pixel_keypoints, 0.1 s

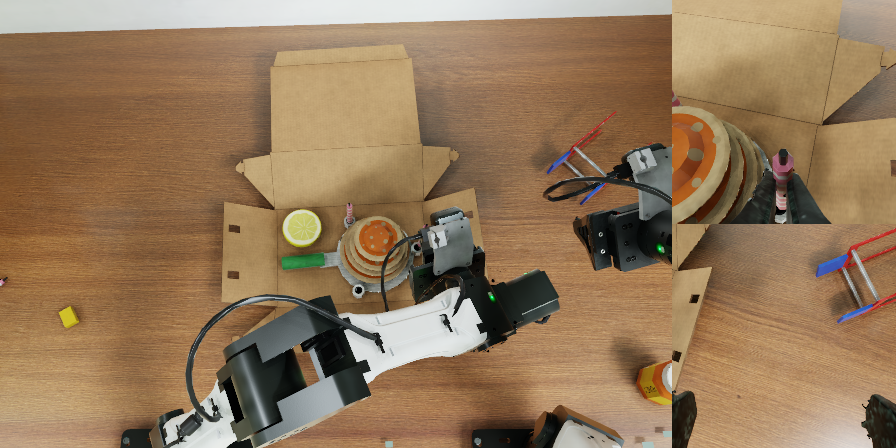R 346 -6 700, -13 -20 97, 96 -25 8, 82. L 134 21 825, -23 -60 76, 96 -26 9, 7. Camera 867, -3 -36 -93

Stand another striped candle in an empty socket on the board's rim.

R843525500738508500809479499 L622606500597519500583524501
